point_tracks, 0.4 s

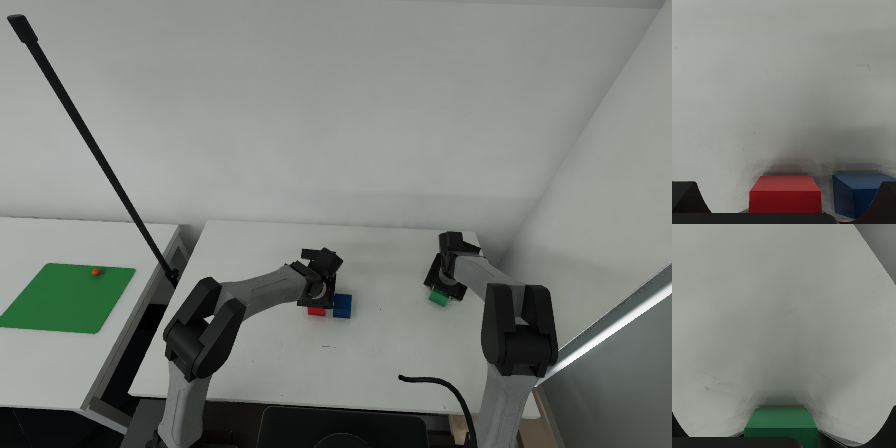R 319 210 958, 24 32 91, 85 38 -36, 60. L -56 236 918, 3 25 97, 99 9 -6, 45. Camera 853, 2 -69 -72
0: (444.1, 287.9, 0.848)
1: (428.7, 287.4, 0.972)
2: (454.4, 299.5, 0.943)
10: (312.3, 305.0, 0.802)
11: (327.9, 306.5, 0.916)
12: (305.6, 304.1, 0.920)

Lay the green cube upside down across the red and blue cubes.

0: (445.0, 286.4, 0.841)
1: (438.8, 290.5, 0.955)
2: (445.3, 293.5, 0.947)
10: (312.0, 303.3, 0.796)
11: (330.2, 305.6, 0.909)
12: (302.6, 302.7, 0.914)
